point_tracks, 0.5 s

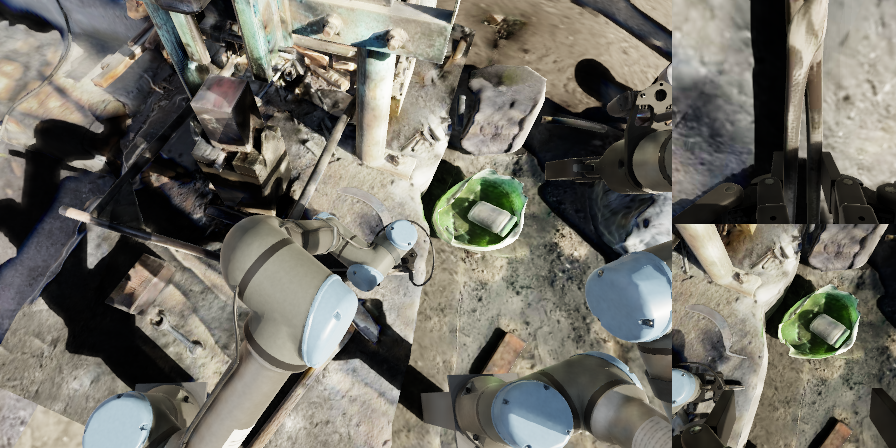R 400 -86 649, -1 -6 100, 100 -1 1, 87. L 92 149 1200, -22 41 89, 4 91 -41, 26. Camera 1179, 1 -41 -91
0: (628.5, 166.6, 0.530)
1: (542.1, 173.3, 0.649)
2: (605.5, 172.6, 0.650)
10: (377.6, 259.4, 1.094)
11: (366.0, 279.2, 1.191)
12: (365.0, 264.9, 1.210)

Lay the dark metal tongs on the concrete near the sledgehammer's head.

10: (377.5, 260.1, 1.098)
11: (365.6, 275.8, 1.200)
12: (365.1, 269.6, 1.208)
